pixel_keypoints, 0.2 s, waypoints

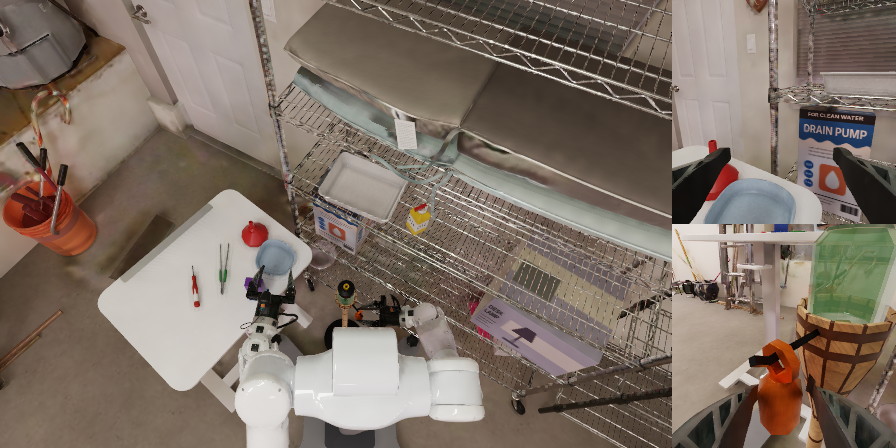R 90 345 1460, -94 6 34, 12 -87 47, 42. L -184 150 1227, 14 -85 51, 99 12 -7, 88. Camera 1297, -1 -49 -87

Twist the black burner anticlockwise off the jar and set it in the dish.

R555638500523651498524623502 L431623502461576502429563501
